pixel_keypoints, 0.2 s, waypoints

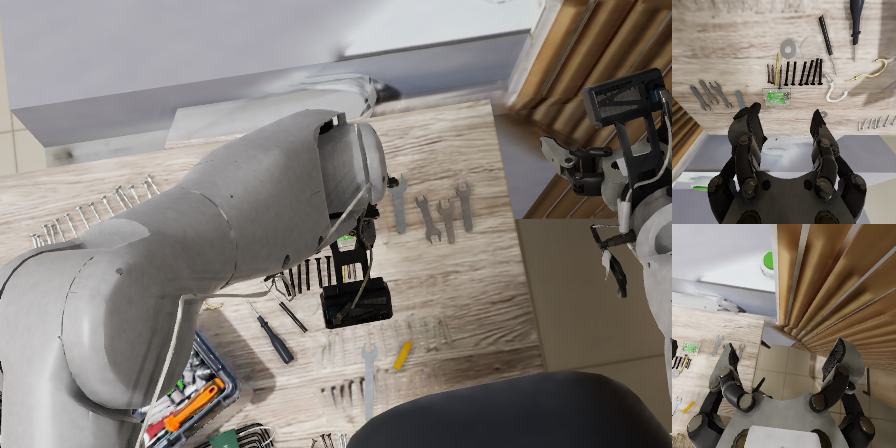R 268 -104 1115, -22 -65 73, 96 -29 3, 121. L -13 7 1201, 0 22 98, -98 19 -4, 62. Camera 1244, 0 -21 -98

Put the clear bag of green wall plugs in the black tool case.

L492463511455514509532491510
